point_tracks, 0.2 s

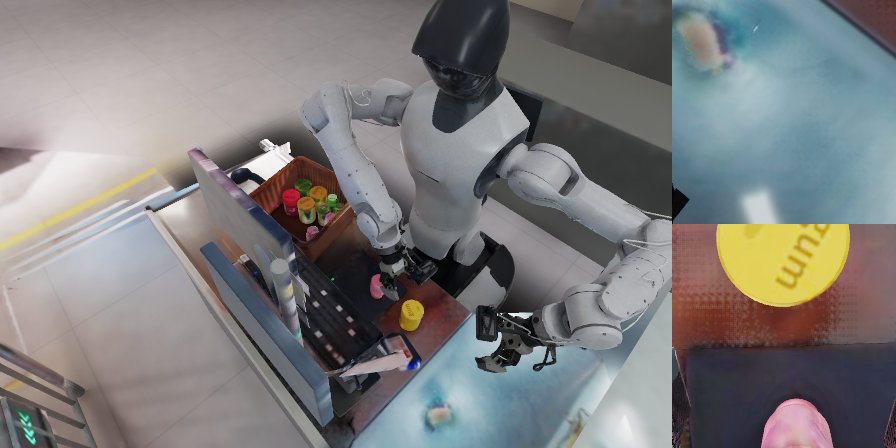R 191 190 1080, 34 84 42, -76 51 -41, 79. L 333 276 859, -56 44 70, 19 -76 62, 91. Camera 1092, -1 -64 -77
0: (391.0, 256.3, 1.029)
1: (413.9, 280.1, 1.100)
2: (390.4, 300.0, 1.059)
10: (529.2, 332.1, 0.775)
11: (479.8, 322.1, 0.894)
12: (482.3, 368.6, 0.825)

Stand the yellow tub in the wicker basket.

0: (394.3, 261.5, 1.032)
1: (417.0, 284.2, 1.105)
2: (394.2, 305.0, 1.062)
10: (529.3, 332.3, 0.774)
11: (479.9, 322.3, 0.894)
12: (482.5, 369.0, 0.824)
